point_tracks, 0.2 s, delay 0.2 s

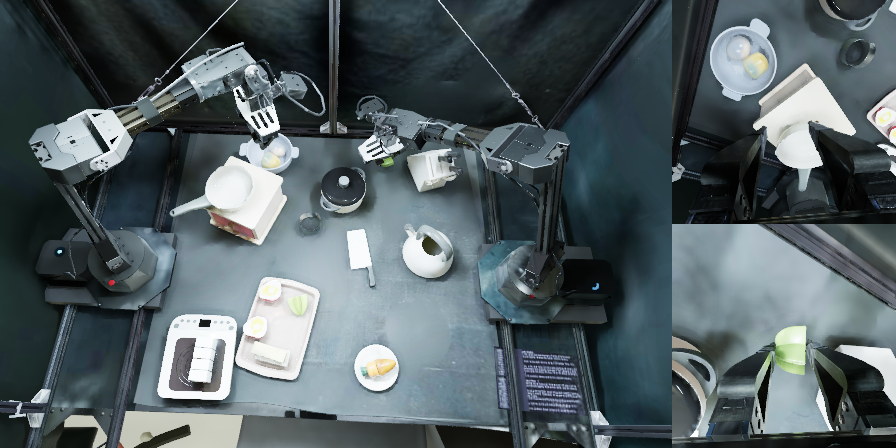R 133 -175 1174, 2 21 98, 89 -45 8, 29. L -173 -195 984, -1 42 91, 49 79 -37, 42. Camera 1040, 2 -41 -91
0: (390.2, 141.4, 1.057)
1: (377.6, 162.9, 1.172)
2: (393.6, 154.9, 1.176)
10: (250.1, 101.3, 0.876)
11: (265.0, 147.5, 0.973)
12: (253.4, 127.6, 0.996)

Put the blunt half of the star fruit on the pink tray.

0: (382.7, 145.2, 0.957)
1: (370.2, 167.2, 1.072)
2: (380.9, 159.0, 1.078)
10: (250.2, 101.3, 0.876)
11: (264.9, 147.4, 0.973)
12: (253.4, 127.7, 0.996)
